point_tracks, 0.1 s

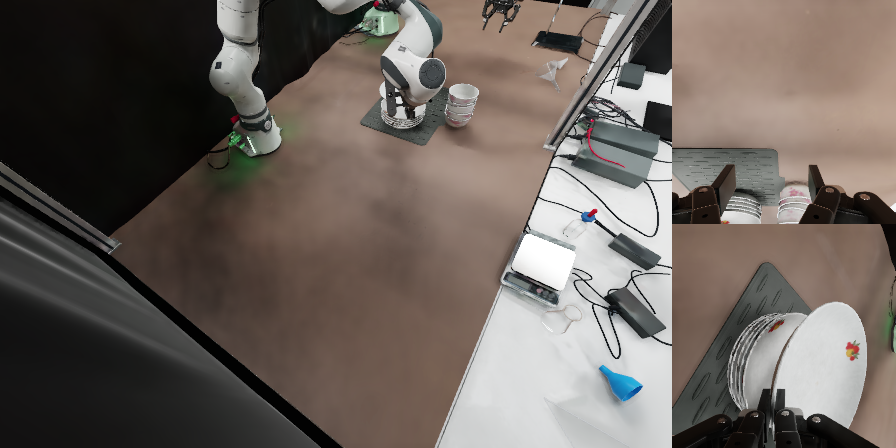R 254 -436 1095, 5 -18 98, -8 -98 -17, 7. L 678 -845 1311, -26 87 41, 84 42 -35, 64. Camera 860, -8 -55 -83
0: (412.9, 95.7, 0.977)
1: (406.4, 107.5, 1.098)
2: (406.1, 99.7, 1.093)
10: (506.3, -3.8, 1.262)
11: (502.5, 30.9, 1.297)
12: (482.7, 27.1, 1.326)

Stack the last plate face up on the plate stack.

0: (412.6, 92.7, 0.990)
1: (407.4, 104.0, 1.109)
2: (407.4, 98.3, 1.106)
10: (506.3, -3.8, 1.262)
11: (502.6, 30.9, 1.296)
12: (482.7, 27.1, 1.326)
